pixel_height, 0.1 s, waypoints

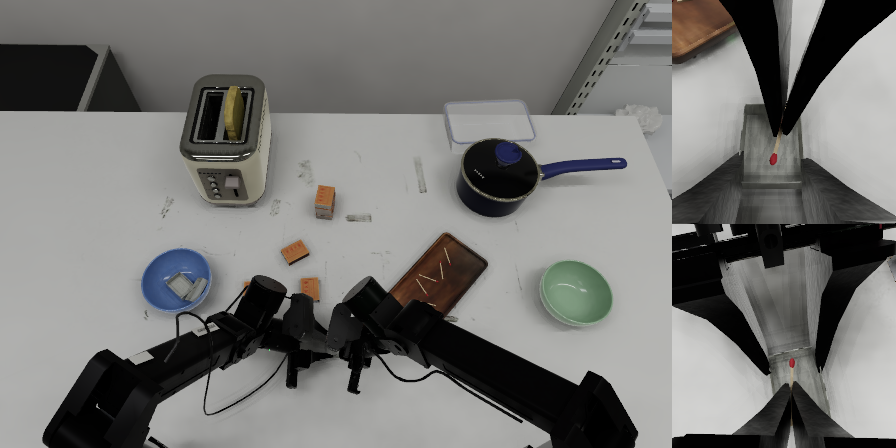R 17 869 237, -45 88 11, 24 0 97, 1. L -11 888 243, 81 59 -2, -2 -1 -100, 33. Camera 902, 0 87 50, 100 -1 0

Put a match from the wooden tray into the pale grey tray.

R343347029500500500499 L328347014499500500499
